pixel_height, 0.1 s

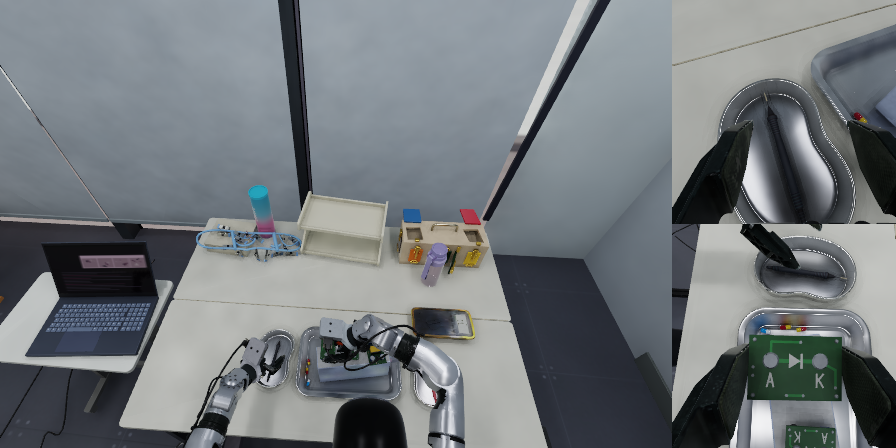R -30 883 371, -68 73 2, 4 1 100, 56. L -185 965 396, 42 52 74, 88 -4 -47, 66. Camera 1052, 0 73 68, 100 0 0

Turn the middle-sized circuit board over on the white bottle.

R327351137500505483488 L270356058492482507501
